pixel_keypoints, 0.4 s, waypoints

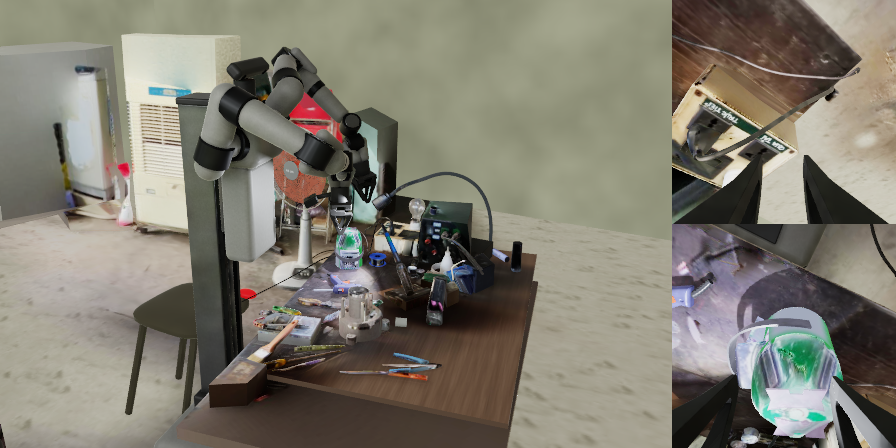R 12 13 2001, 1 94 33, -7 -33 94, 59. L 100 -85 2184, 16 91 39, -34 -32 88, 26. Camera 823, 0 -94 -34

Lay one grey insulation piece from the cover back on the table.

R504450503506514502503499505 L524412500528460498531464502
